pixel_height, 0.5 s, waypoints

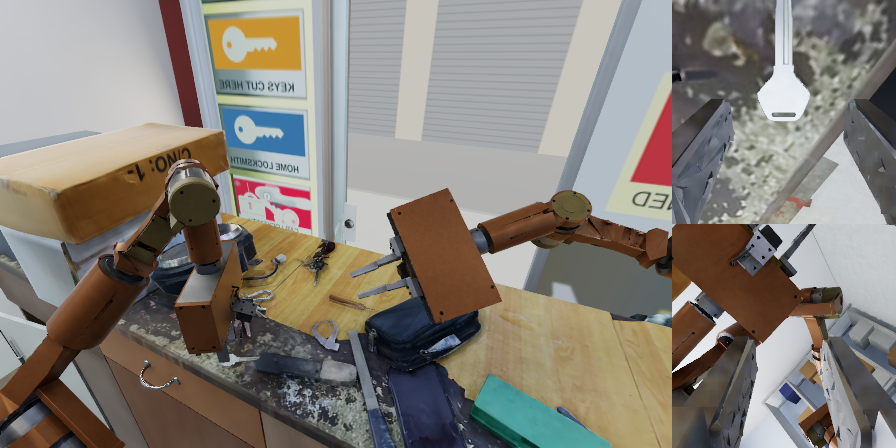R 38 273 346, -93 35 -10, 32 67 -67, 21. L -177 416 370, 1 100 -1, 8 -1 -100, 37. Base. Camera 460, 0 47 88, 100 0 0

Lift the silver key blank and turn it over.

R364283187500500500499 L230356012501500500499
